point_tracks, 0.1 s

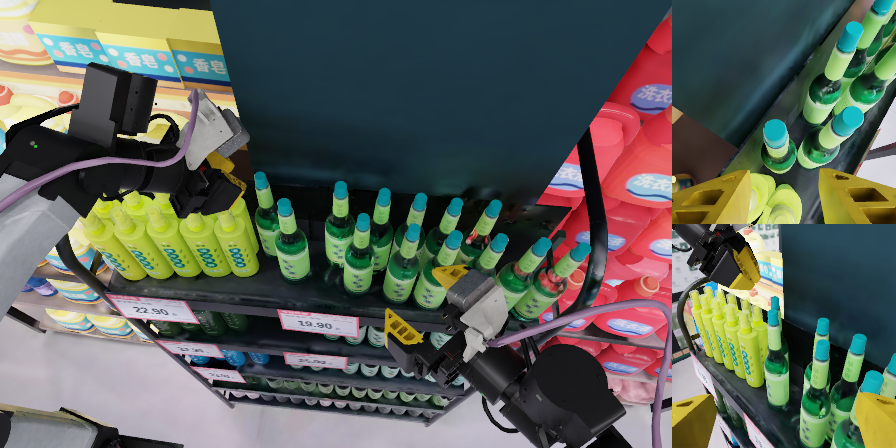R 92 83 567, -64 -59 49, 76 -57 31, 71. L -141 -63 675, 62 2 79, 51 75 -42, 35. Camera 842, 0 -48 -88
0: (502.5, 376.1, 0.508)
1: (388.1, 322.6, 0.553)
2: (445.9, 273.2, 0.581)
10: (150.2, 167.6, 0.581)
11: (239.9, 192.1, 0.663)
12: (222.8, 163.1, 0.686)

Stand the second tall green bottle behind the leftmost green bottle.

0: (502.5, 376.2, 0.508)
1: (387.9, 322.8, 0.553)
2: (446.1, 273.1, 0.581)
10: (137.3, 162.7, 0.564)
11: (230.6, 188.9, 0.647)
12: (213.8, 159.2, 0.669)
